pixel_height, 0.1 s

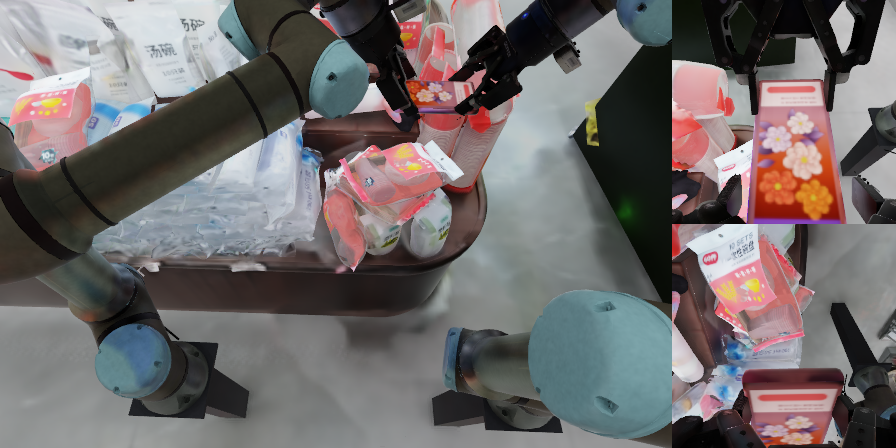R 217 452 524, -57 82 2, -3 0 -100, 67. L 137 455 526, 58 81 -2, -4 0 -100, 88. Camera 1046, 1 86 50, 100 -1 0

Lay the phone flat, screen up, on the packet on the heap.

R458095593500500500460 L412096590500500500496
